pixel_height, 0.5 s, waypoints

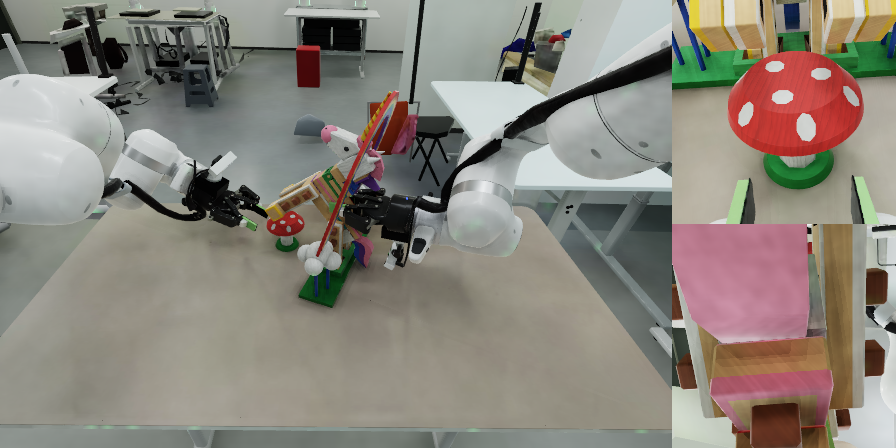R 12 424 619, -94 6 35, -35 1 -94, 32. L -175 531 690, 87 36 -34, -36 0 -93, 51. Camera 584, 1 61 79, 100 -2 0

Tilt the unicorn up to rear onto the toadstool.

R335203158496500492468 L259221053500500500500
